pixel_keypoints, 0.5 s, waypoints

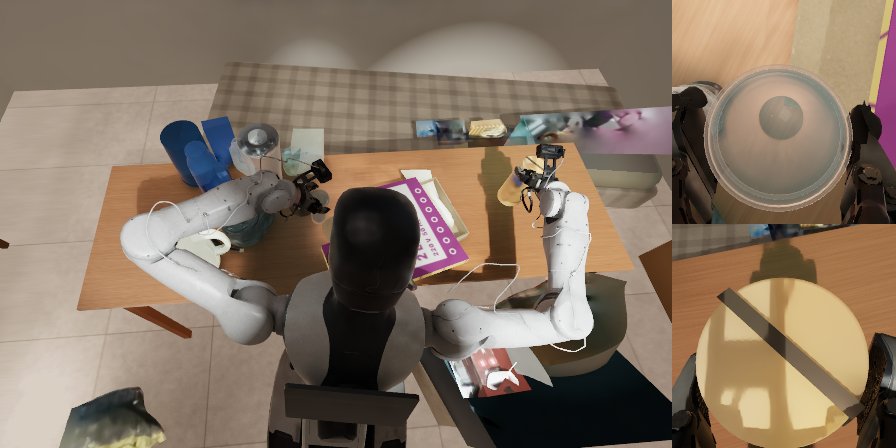R 655 -182 1212, 8 -54 84, 100 10 -3, 91. L -53 -75 1170, 52 4 85, 55 75 -37, 75. Camera 1203, 2 -46 -89

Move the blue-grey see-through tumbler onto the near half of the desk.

R737479483709449485736455483 L438501486469529478463496479
